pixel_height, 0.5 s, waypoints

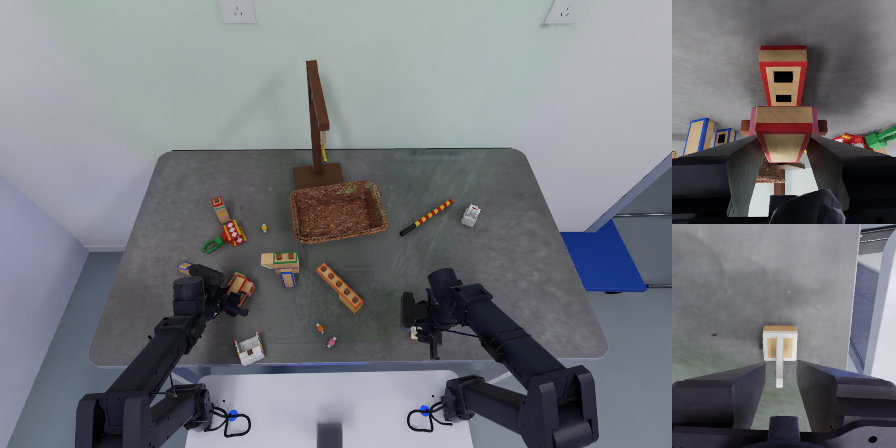R 220 911 276, -26 97 3, -10 0 -99, 25. L -272 898 377, 28 70 66, -93 1 38, 31. Camera 955, 1 83 56, 100 -1 0

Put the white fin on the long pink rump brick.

R417332036500500500475 L234291060501500500469
